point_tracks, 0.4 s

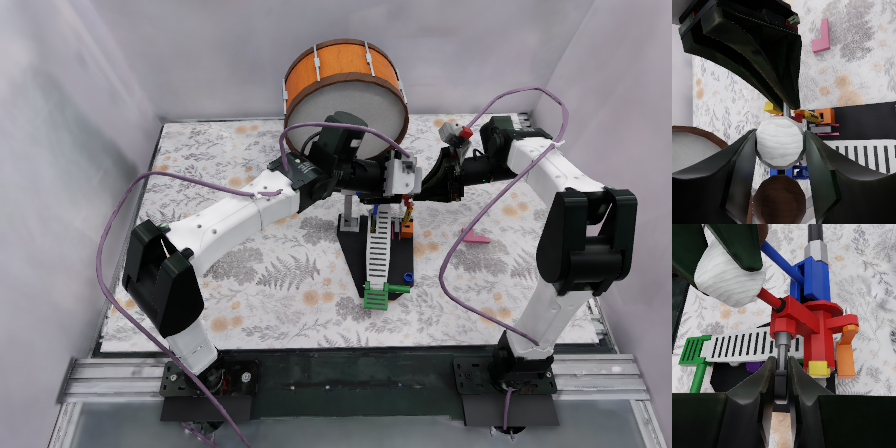R 175 -69 809, -97 13 20, 4 -74 67, 9. L 126 -77 744, 89 8 45, -8 100 -2, 38. Camera 853, -2 -51 -86
0: (476.1, 183.4, 0.784)
1: (418.4, 196.6, 0.799)
2: (417.0, 187.4, 0.818)
10: (346.8, 176.7, 0.689)
11: (398.8, 199.8, 0.743)
12: (401.2, 170.6, 0.744)

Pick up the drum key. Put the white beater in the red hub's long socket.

0: (486.3, 183.6, 0.777)
1: (427.5, 196.3, 0.801)
2: (426.6, 189.4, 0.813)
10: (346.6, 177.3, 0.690)
11: (399.1, 191.1, 0.744)
12: (399.9, 181.0, 0.745)
